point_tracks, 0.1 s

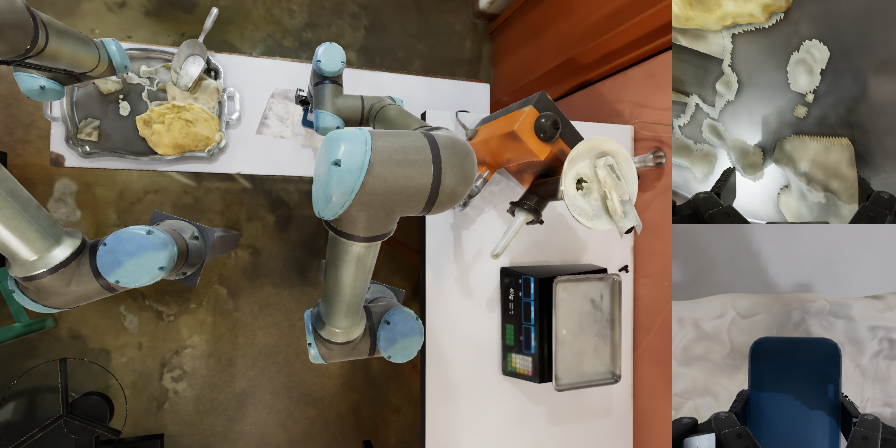R -68 -371 998, -18 2 98, -96 -23 -18, 71. L -688 -454 930, 1 -7 100, -92 39 4, 88. Camera 1051, 18 -2 -98
0: (320.1, 95.8, 0.881)
1: (328.5, 115.6, 1.006)
2: (301.9, 107.6, 0.991)
10: (78.7, 57.9, 0.810)
11: (96.7, 83.6, 0.932)
12: (127.9, 69.4, 0.927)

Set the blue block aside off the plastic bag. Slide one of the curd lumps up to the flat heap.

0: (321.0, 93.1, 0.864)
1: (326.9, 112.7, 0.989)
2: (304.9, 106.1, 0.976)
10: (81.3, 56.5, 0.810)
11: (101.9, 82.0, 0.934)
12: (131.9, 67.6, 0.924)
